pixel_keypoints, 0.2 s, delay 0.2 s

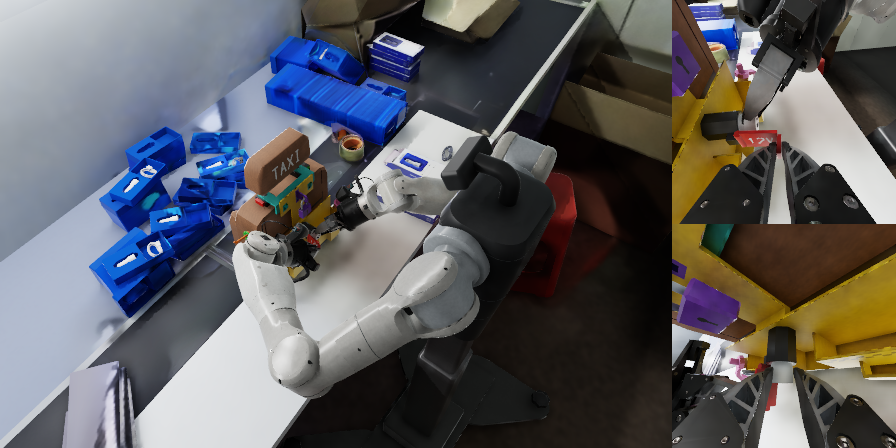R -47 28 1424, -82 43 37, 42 2 91, 24. L -58 71 1390, 53 -2 85, 72 54 -43, 5. Camera 1227, 0 -64 -77

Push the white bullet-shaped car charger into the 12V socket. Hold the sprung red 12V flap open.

R518486501481514508485514493 L453543500481541501477536499
